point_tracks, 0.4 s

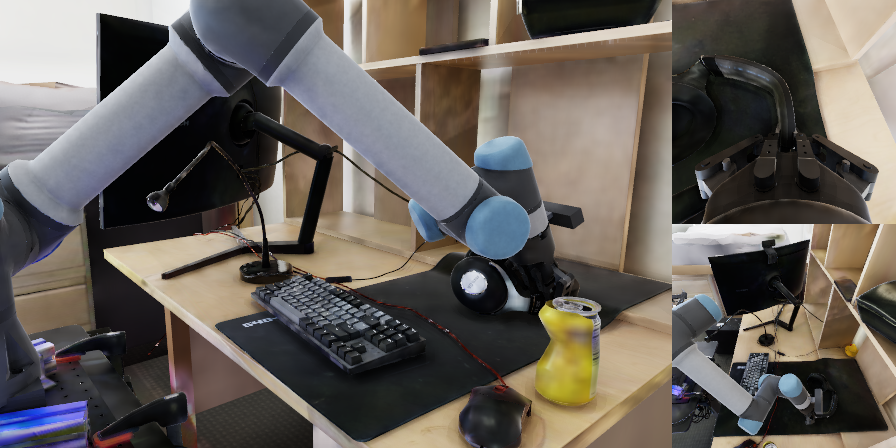R 361 136 860, 40 84 37, 42 19 -89, 12. Camera 344, -1 -98 -20
0: (529.7, 246.0, 0.816)
1: (540.6, 301.1, 0.874)
2: (555.6, 307.2, 0.846)

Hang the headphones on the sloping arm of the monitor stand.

0: (510.7, 205.2, 0.794)
1: (525.7, 265.4, 0.847)
2: (534.9, 268.6, 0.829)
